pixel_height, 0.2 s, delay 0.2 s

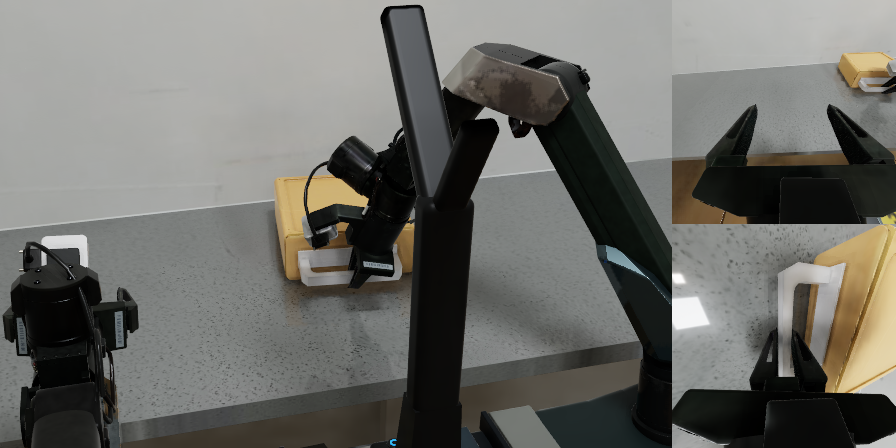R 27 659 1145, -31 90 30, -13 -35 93, 15. L -279 511 836, -23 12 97, 97 6 22, 89. Camera 695, 0 45 89, 100 0 0

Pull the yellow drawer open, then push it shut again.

R362295035499500498485
